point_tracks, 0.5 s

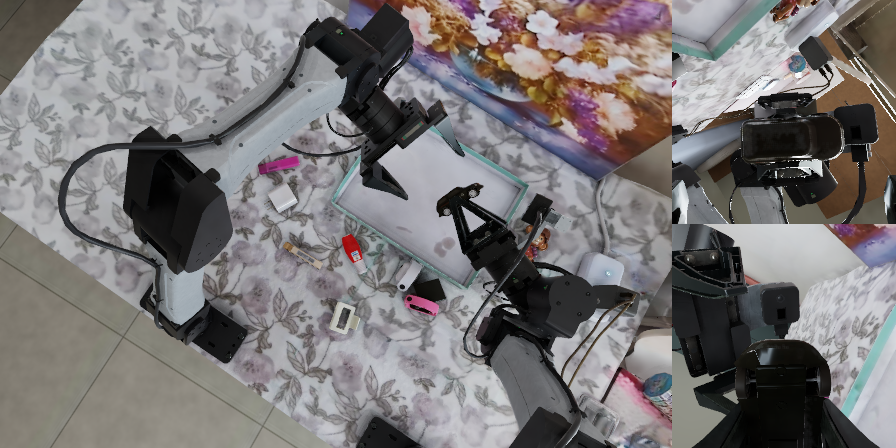R 186 -29 599, -57 -81 16, 41 -11 90, 35. L 133 -77 583, 71 62 35, 71 -56 -43, 98. Camera 769, -1 -19 -98
0: (512.2, 271.2, 0.579)
1: (458.4, 205.8, 0.574)
2: (463.3, 203.5, 0.623)
10: (372.1, 112.0, 0.542)
11: (462.0, 144.7, 0.558)
12: (396.5, 195.1, 0.609)

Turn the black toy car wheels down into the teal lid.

0: (512.0, 271.2, 0.580)
1: (459.7, 205.2, 0.590)
2: (461.5, 204.3, 0.608)
10: (373.6, 112.3, 0.541)
11: (464.3, 144.7, 0.555)
12: (398.9, 197.0, 0.603)
